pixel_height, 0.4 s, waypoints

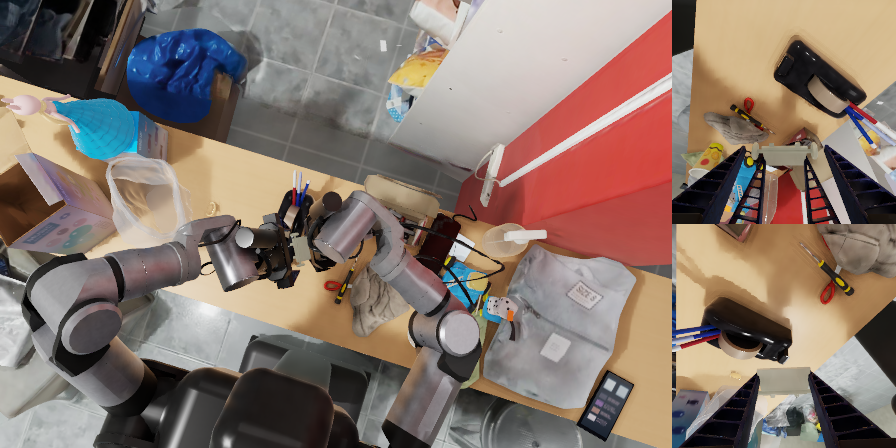R -77 1158 72, -25 97 -5, 21 0 -98, 54. L -117 1149 64, 25 97 5, -22 1 98, 92. Camera 1338, -2 99 11, 100 2 0

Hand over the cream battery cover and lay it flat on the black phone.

R333243179502480498459 L253246224500515505501
